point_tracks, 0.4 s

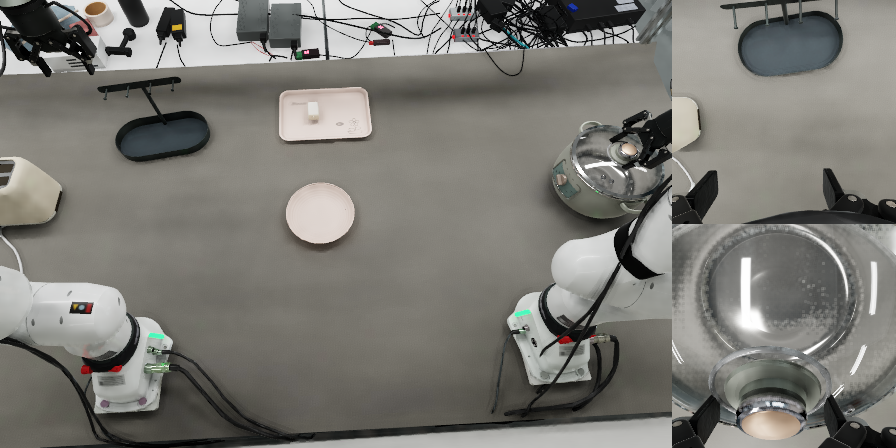R 765 -189 1098, -50 41 76, 7 90 -44, 86. L -573 -325 875, -1 49 87, 100 -6 5, 88. Camera 1081, -1 -44 -90
0: (666.7, 128.5, 1.006)
1: (610.0, 138.8, 1.121)
2: (624.6, 171.0, 1.074)
10: (36.6, 22.8, 0.770)
11: (97.2, 73.1, 0.877)
12: (45.8, 75.1, 0.872)

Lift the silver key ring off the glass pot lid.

0: (671.9, 124.4, 0.991)
1: (615.4, 138.1, 1.102)
2: (627.7, 164.9, 1.064)
10: (43.3, 23.7, 0.774)
11: (104.1, 73.1, 0.880)
12: (53.8, 76.2, 0.877)
